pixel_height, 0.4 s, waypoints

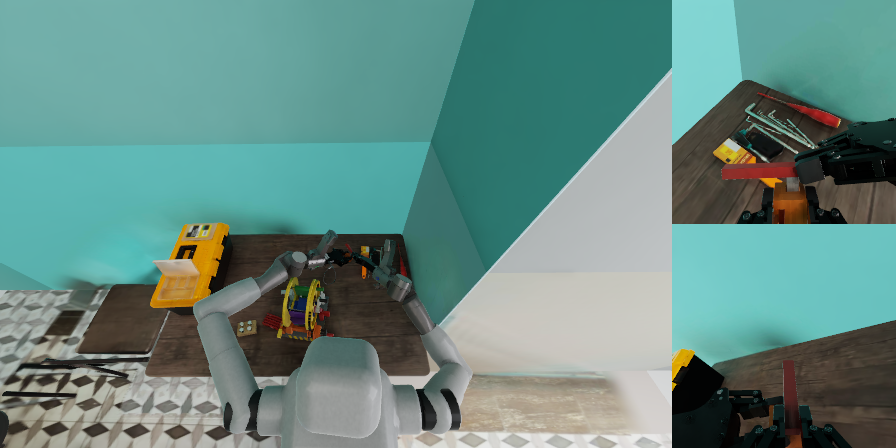R 73 952 613, -60 27 75, 68 67 30, 12. L 41 963 614, 80 45 40, 48 -9 -87, 25. Camera 1192, -1 77 64, 100 1 0

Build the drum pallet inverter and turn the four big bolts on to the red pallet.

R355255238500500500488 L348256229500500500515
